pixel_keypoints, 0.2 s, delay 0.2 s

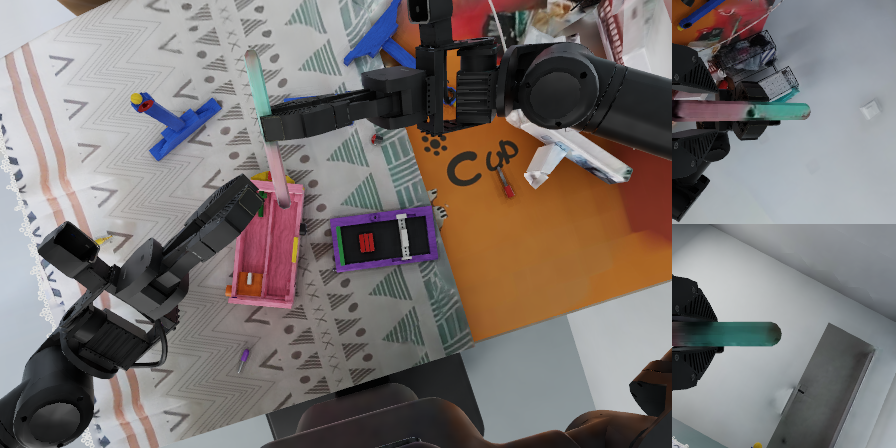R -70 -110 484, -94 27 -21, -31 -40 86, 23. L -103 -35 506, 74 -67 -5, 31 40 -86, 35. Camera 808, 1 1 -100

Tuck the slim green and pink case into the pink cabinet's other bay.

R536317500438355522435348480 L347543500427452495419427503
